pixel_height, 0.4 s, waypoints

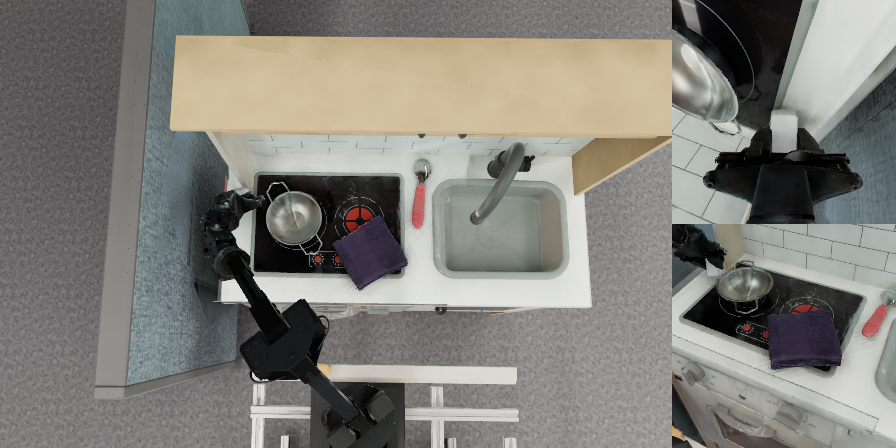R -174 1027 242, 12 80 59, -94 29 -20, 26. Camera 1120, -1 98 19, 100 1 0

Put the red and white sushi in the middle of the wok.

R242201108498502501474
